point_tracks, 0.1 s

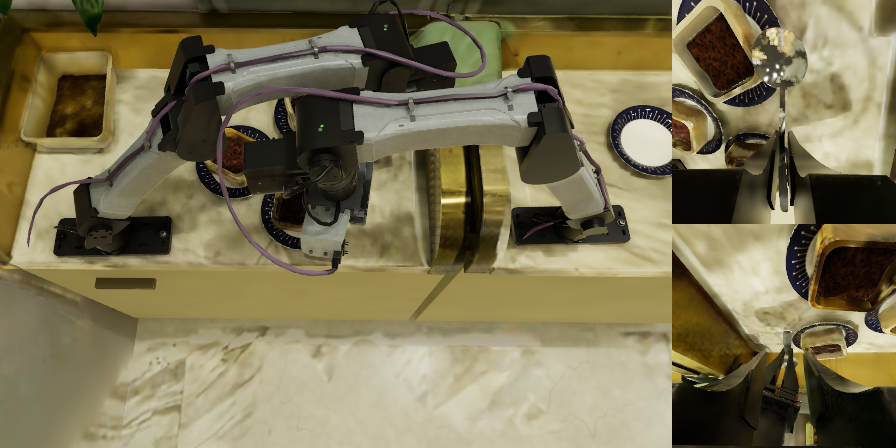R 14 -77 768, 9 18 98, -99 -13 12, 39. L 31 -162 847, -12 -4 99, 96 27 13, 8. Camera 830, 0 -35 -94
0: (338.3, 149.9, 0.650)
1: (363.8, 177.1, 0.765)
2: (326.5, 172.7, 0.771)
10: (366.5, 118.4, 0.728)
11: (361.6, 132.5, 0.849)
12: (346.0, 127.7, 0.845)

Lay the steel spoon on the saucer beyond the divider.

0: (338.3, 150.0, 0.655)
1: (363.9, 177.1, 0.769)
2: (326.3, 172.7, 0.776)
10: (366.8, 117.4, 0.725)
11: (360.6, 130.9, 0.846)
12: (349.5, 127.7, 0.843)
